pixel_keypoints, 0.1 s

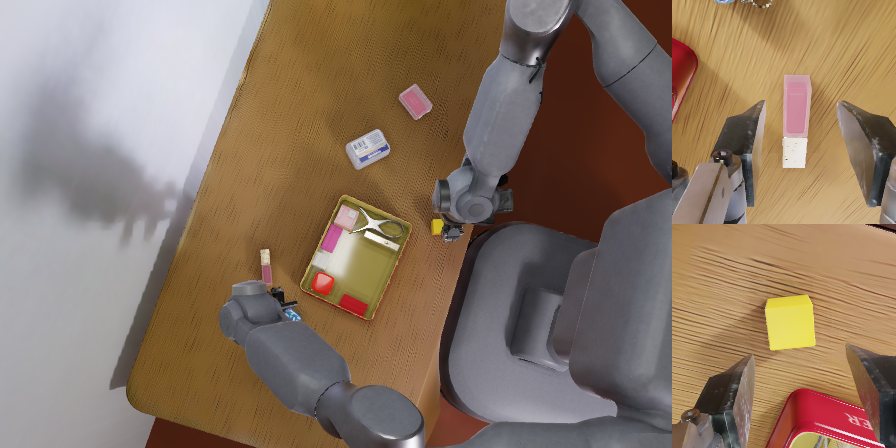R 232 -2 1383, 0 17 99, 6 98 -17, 49. L -151 147 1361, -2 -3 100, -99 10 -2, 38. Camera 1448, 0 -17 -99

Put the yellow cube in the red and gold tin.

R617484501606473501609524501 L425614500416604500445600500
